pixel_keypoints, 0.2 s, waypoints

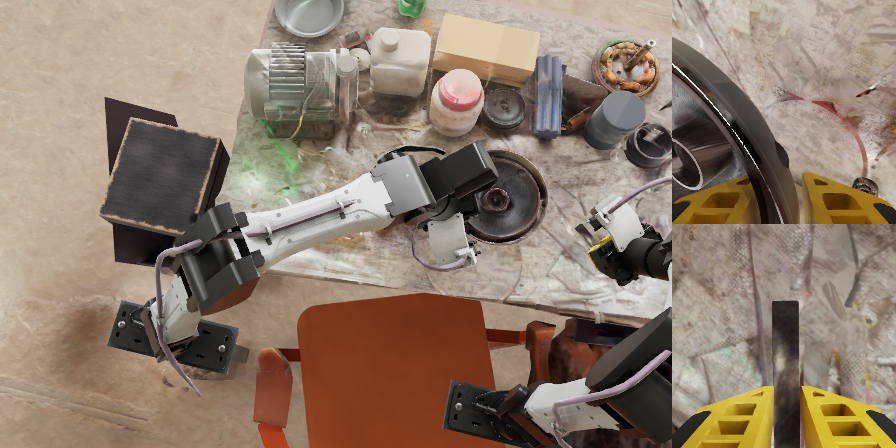R 449 41 1071, -25 -9 96, 80 -58 15, 13. L 191 -24 996, 45 10 89, -87 27 41, 18. Camera 1114, 0 -24 -97

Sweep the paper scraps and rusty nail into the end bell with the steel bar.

R781523492729516493738505492 L551549517574558511586554518
